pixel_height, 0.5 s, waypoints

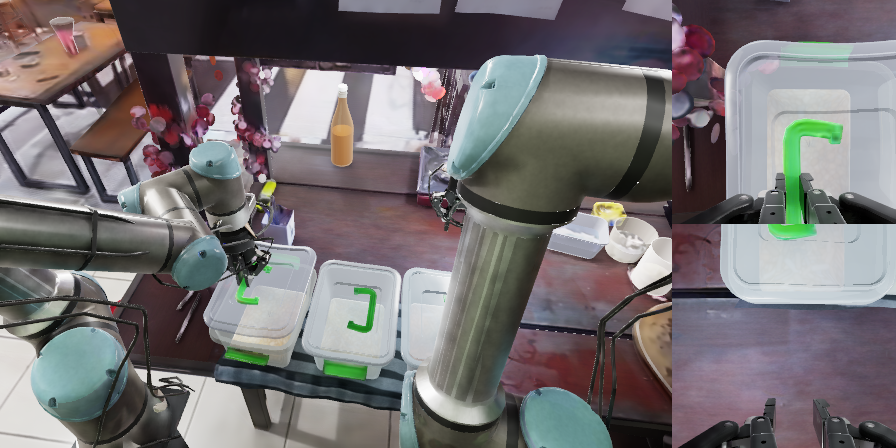R 284 721 749, -1 100 0, -99 -1 14, 34. L -193 718 583, 2 100 0, 98 -2 -19, 14. Camera 899, 0 69 72, 100 0 0

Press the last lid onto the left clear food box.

R455225177500500499500 L243280178500501502486
